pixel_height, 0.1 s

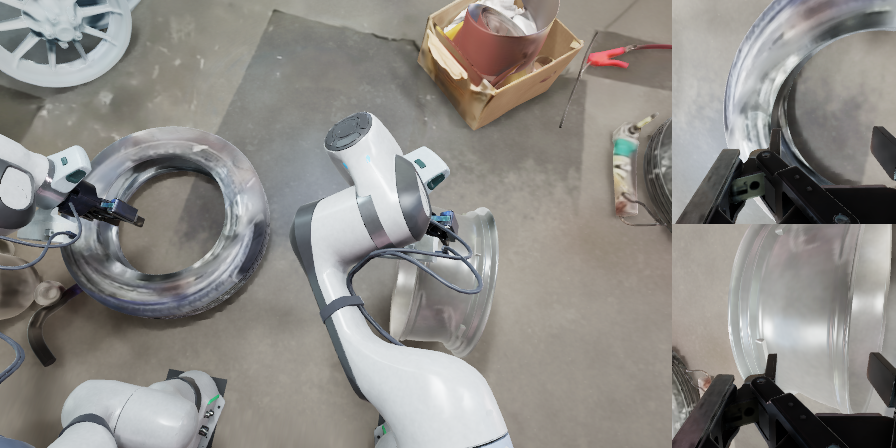R 177 717 200, 47 86 -18, -85 50 18, 71. L -468 827 275, 34 94 -7, -93 34 15, 71. Camera 1161, 0 95 31, 100 0 0

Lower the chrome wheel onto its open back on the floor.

R450247442506499524500 L129222334500500500499
